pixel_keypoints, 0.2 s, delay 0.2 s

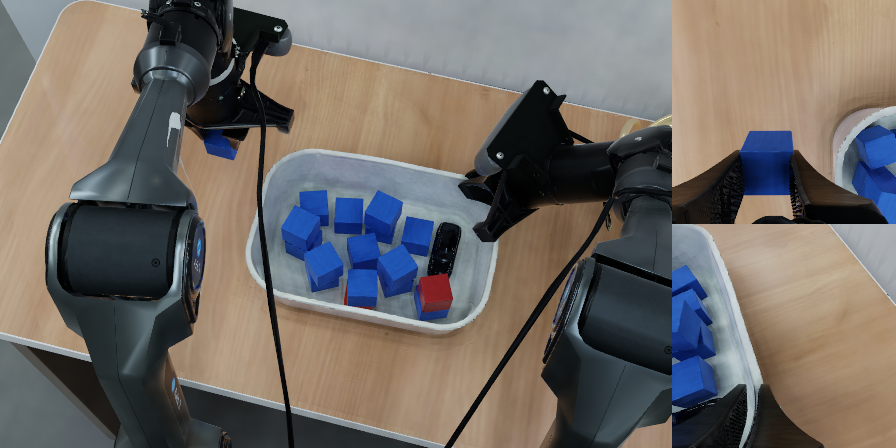R 151 -44 1007, -60 2 80, 56 -69 45, 10. L -123 -99 987, 0 36 93, 96 26 -10, 30. Camera 959, 0 -43 -90

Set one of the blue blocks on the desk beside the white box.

R723429500631451501642428499 L348287546373377540355372537
